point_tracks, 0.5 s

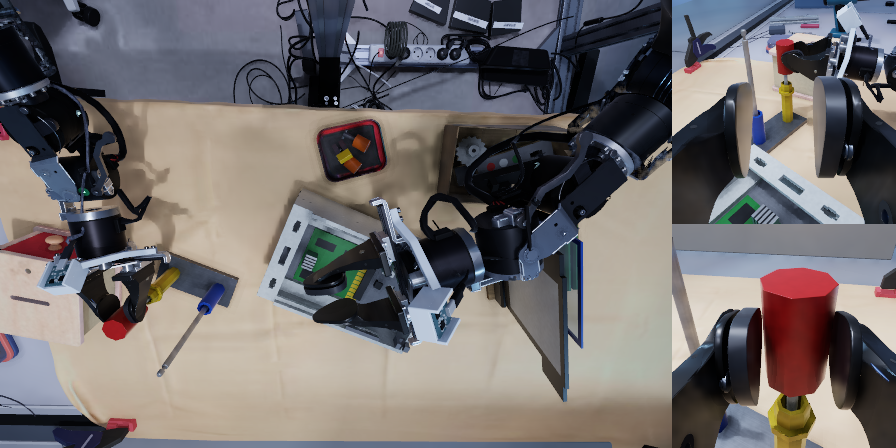R -299 129 471, 8 97 23, -100 8 3, 33. L -17 79 342, -95 31 -1, -29 -91 -30, 29. Camera 553, -2 32 -95
0: (102.7, 233.6, 0.443)
1: (141.9, 314.4, 0.470)
2: (105.3, 317.0, 0.472)
10: (430.9, 264.6, 0.344)
11: (312.2, 280.4, 0.335)
12: (326.9, 320.7, 0.350)

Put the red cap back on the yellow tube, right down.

0: (111.8, 228.7, 0.460)
1: (138.7, 307.6, 0.488)
2: (125.3, 308.7, 0.488)
10: (431.0, 264.7, 0.344)
11: (312.1, 279.9, 0.335)
12: (327.2, 321.3, 0.350)
